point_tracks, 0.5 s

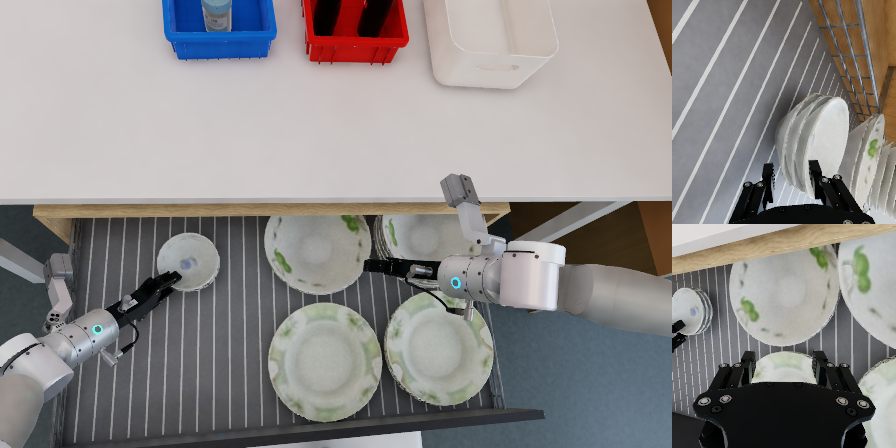R 75 68 759, -56 3 83, 82 16 55, 50. L -291 106 860, 41 -32 85, 54 -67 -51, 33. Camera 728, 17 -32 -93
0: (441.7, 272.1, 0.660)
1: (366.7, 265.3, 0.740)
2: (401.4, 270.2, 0.779)
10: (115.2, 317.7, 0.757)
11: (175.4, 275.4, 0.846)
12: (164.2, 293.8, 0.873)

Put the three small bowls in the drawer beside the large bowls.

0: (441.8, 272.0, 0.660)
1: (366.5, 265.2, 0.740)
2: (401.6, 270.2, 0.779)
10: (70.2, 326.9, 0.669)
11: (142.6, 278.2, 0.758)
12: (130.9, 299.0, 0.785)
